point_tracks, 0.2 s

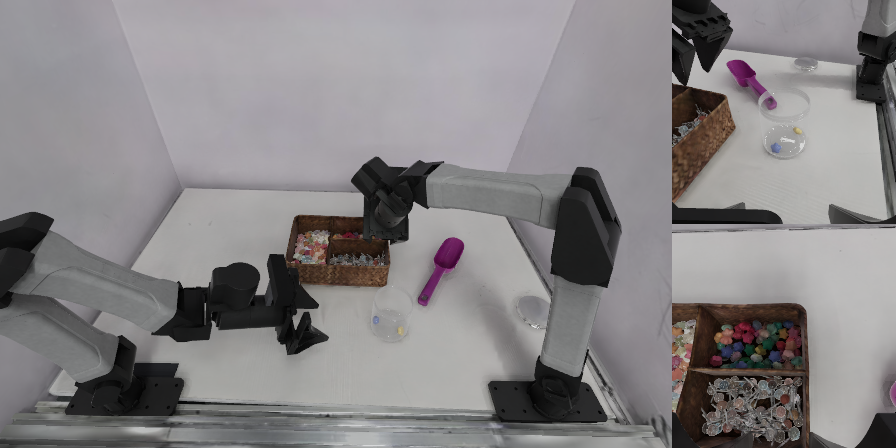R 106 42 774, -2 20 98, 100 5 1, 48. L -37 197 653, 90 7 42, 29 64 -72, 73. Camera 678, 1 -75 -66
0: (390.0, 232.8, 0.657)
1: (366.4, 240.8, 0.774)
2: (394.9, 242.3, 0.775)
10: (257.5, 325.7, 0.603)
11: (323.6, 343.0, 0.620)
12: (312.2, 303.2, 0.687)

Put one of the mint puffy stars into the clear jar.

0: (384.2, 222.1, 0.696)
1: (363.1, 227.3, 0.816)
2: (393.1, 228.5, 0.814)
10: (257.6, 325.7, 0.603)
11: (323.6, 343.0, 0.620)
12: (312.2, 303.2, 0.687)
